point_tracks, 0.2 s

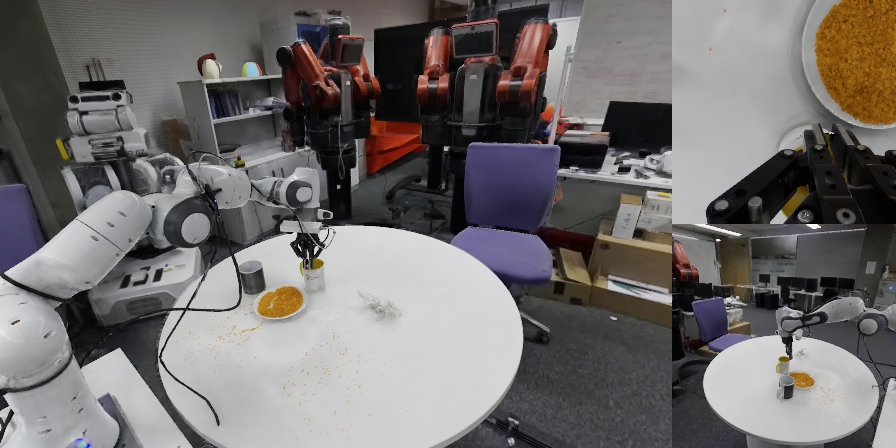R -98 149 1228, 1 98 19, -96 -4 27, 12. Camera 748, -7 -91 -41
0: (307.5, 232.9, 1.206)
1: (312.7, 266.5, 1.224)
2: (304.0, 265.8, 1.232)

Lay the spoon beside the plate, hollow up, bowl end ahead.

0: (306.6, 228.3, 1.196)
1: (310.0, 262.1, 1.215)
2: (304.7, 261.7, 1.220)
